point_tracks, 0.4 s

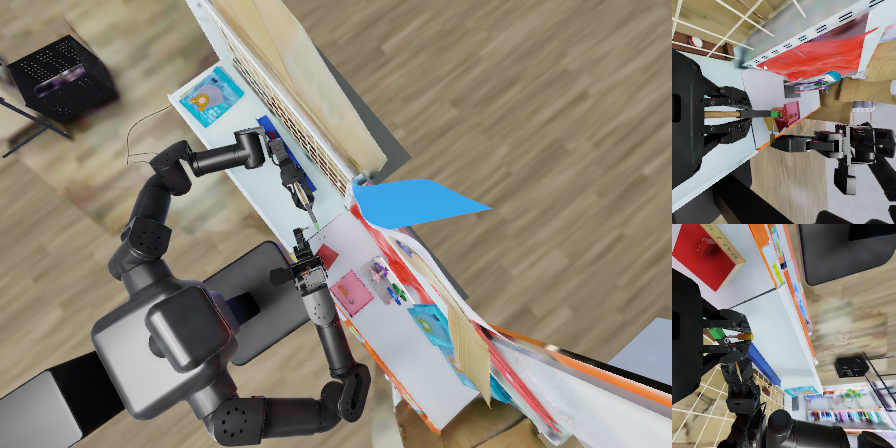R -140 31 1063, -27 -54 80, -25 -77 -59, 14. L -106 -62 1088, 39 83 40, -89 44 -5, 16. Camera 1194, 0 -12 -99
0: (304.1, 251.9, 0.967)
1: (299.9, 235.5, 1.073)
2: (297.0, 228.8, 1.053)
10: (294.1, 179.7, 1.039)
11: (303.9, 209.7, 1.087)
12: (312.4, 205.6, 1.089)

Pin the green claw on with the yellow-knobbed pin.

0: (304.4, 251.1, 0.974)
1: (298.8, 233.5, 1.075)
2: (296.9, 229.6, 1.063)
10: (294.1, 179.7, 1.039)
11: (305.8, 208.8, 1.087)
12: (310.5, 206.5, 1.088)
